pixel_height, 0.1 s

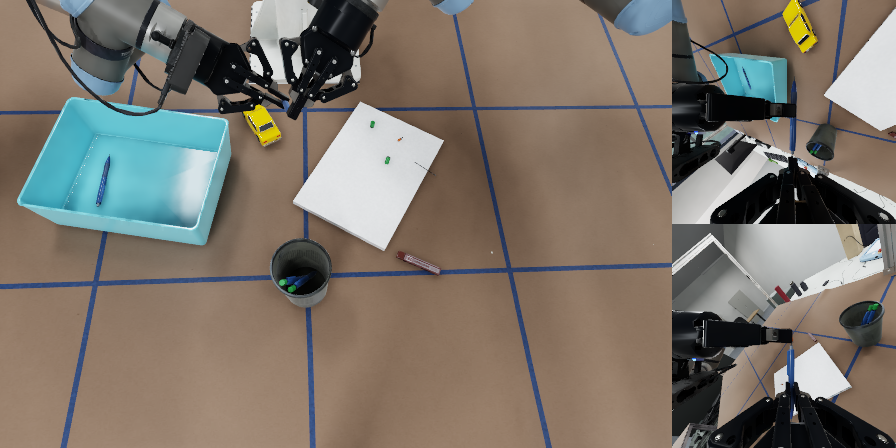R -66 574 482, 85 49 -16, -49 65 -58, 9. L -38 522 420, -48 66 -58, 86 49 -16, 3. Camera 802, 4 91 41, 100 -5 0

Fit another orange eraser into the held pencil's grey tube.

R280099228500500500491 L294109277500500500497
